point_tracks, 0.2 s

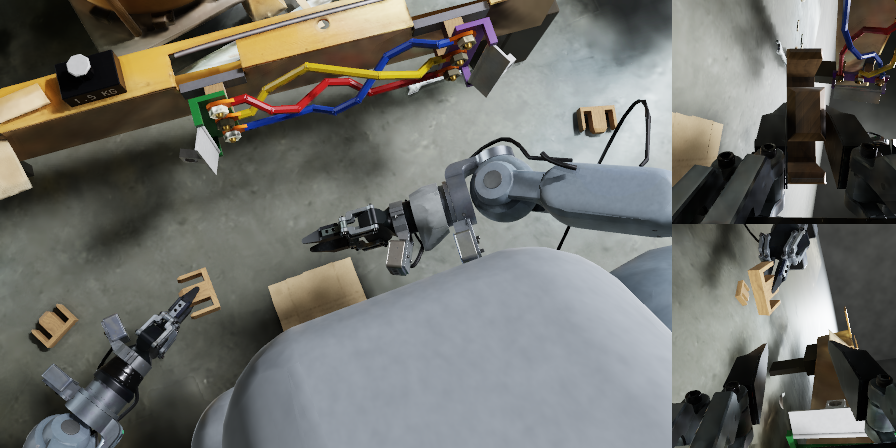R -35 31 921, -95 27 18, -27 -33 -91, 42. L -232 115 986, 57 -71 41, 15 -41 -90, 20. Camera 1206, 0 -17 -98
0: (389.0, 223.1, 0.899)
1: (319.3, 249.9, 0.949)
2: (307.1, 237.8, 0.893)
10: (142.8, 352.9, 0.937)
11: (193.5, 290.6, 0.968)
12: (195.1, 297.9, 1.004)

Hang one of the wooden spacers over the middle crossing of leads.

0: (388.9, 221.7, 0.901)
1: (319.5, 248.6, 0.951)
2: (307.2, 236.7, 0.895)
10: (154.5, 342.1, 0.937)
11: (204.2, 280.6, 0.969)
12: (205.9, 284.3, 0.987)
